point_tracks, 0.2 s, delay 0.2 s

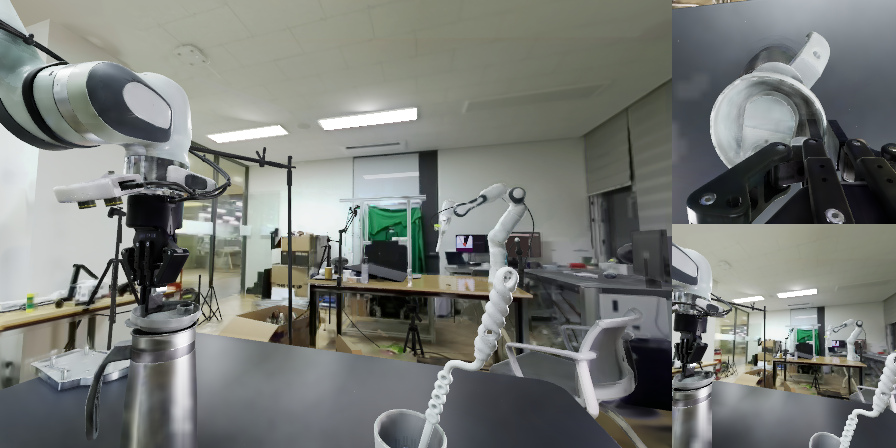R -284 121 417, -1 100 -8, -90 3 43, 7. Camera 352, 0 -100 7
0: (155.5, 224.7, 0.427)
1: (156.2, 303.6, 0.411)
2: (145.3, 301.9, 0.423)

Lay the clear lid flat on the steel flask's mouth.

0: (155.9, 223.9, 0.426)
1: (160.4, 303.6, 0.406)
2: (142.0, 300.7, 0.426)
